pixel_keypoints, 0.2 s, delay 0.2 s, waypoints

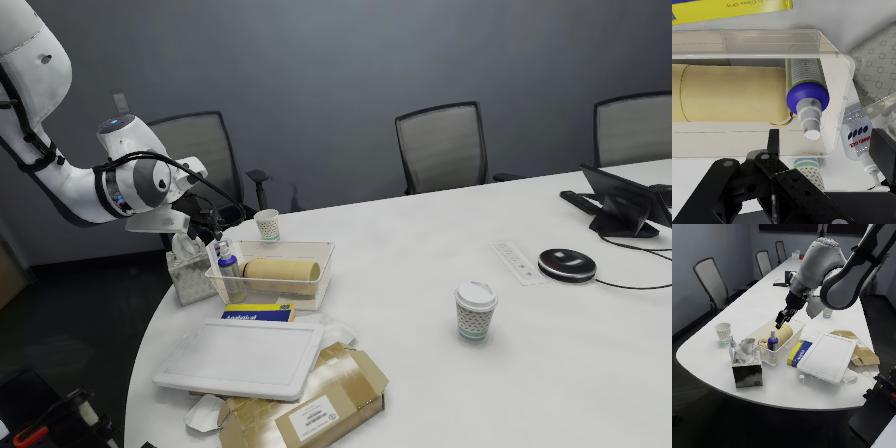R -322 31 907, 20 62 76, -96 -2 27, 68. Camera 648, -11 -88 -46

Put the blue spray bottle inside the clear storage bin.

done
